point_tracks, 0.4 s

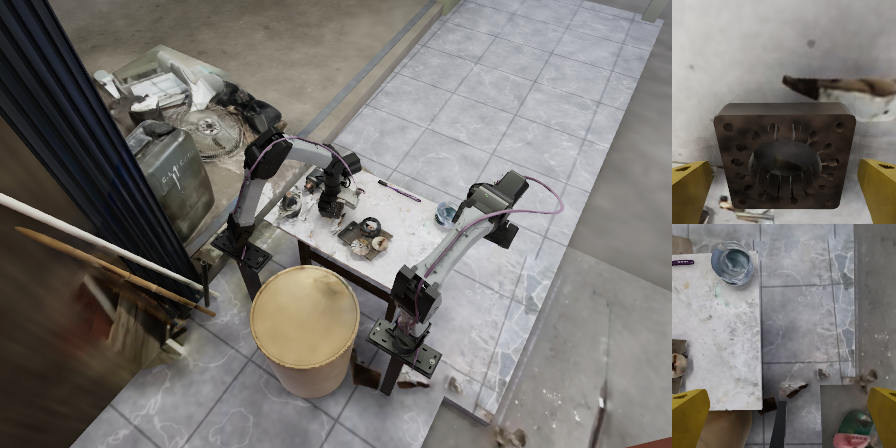R 383 12 1045, 25 21 95, 84 45 -32, 94. L -11 -67 1469, 1 59 81, -31 77 -56, 86. Camera 1172, 0 -59 -81
0: (487.4, 218.8, 0.932)
1: (462.0, 219.1, 1.064)
2: (503.7, 238.8, 1.027)
10: (332.3, 184.0, 1.372)
11: (328.3, 216.8, 1.440)
12: (337.3, 195.3, 1.498)

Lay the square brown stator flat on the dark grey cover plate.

10: (333.0, 186.2, 1.383)
11: (329.8, 215.6, 1.458)
12: (336.2, 200.5, 1.501)
